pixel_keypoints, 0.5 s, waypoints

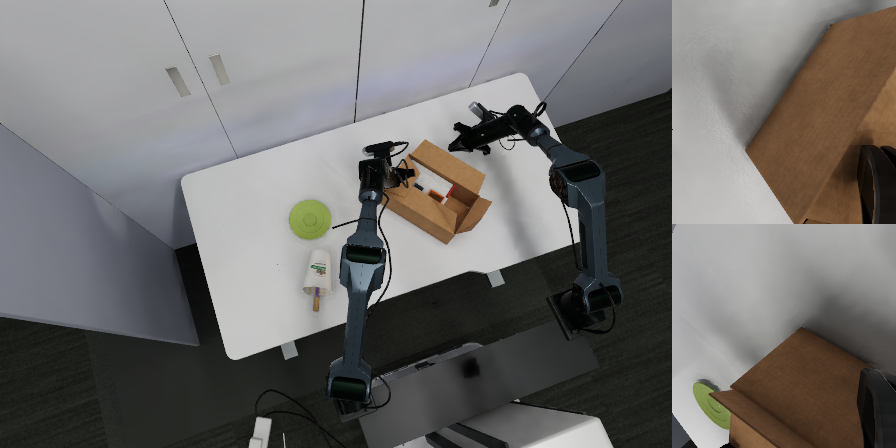R 345 -228 1453, -61 20 76, 75 44 49, 0. L 169 -125 1419, 34 4 94, 93 -17 -33, 0. Camera 1455, 0 -28 -96

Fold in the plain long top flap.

R643367505608384505612390505 L547429506559436506553438506
